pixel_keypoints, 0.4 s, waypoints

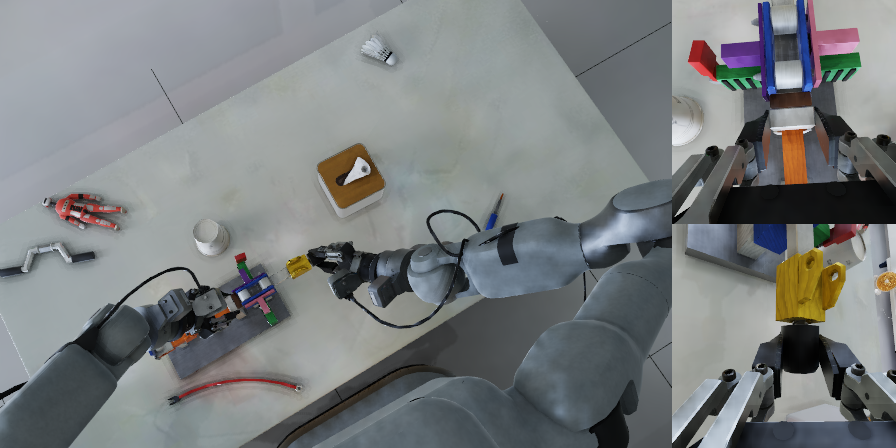R -42 67 1282, -71 -10 70, -36 -80 -48, 29. L -206 160 1254, 44 -4 90, 51 83 -21, 34. Camera 1365, 0 -24 -97

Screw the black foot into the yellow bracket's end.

R514541488483563491473536503 L358636500399627503394614497
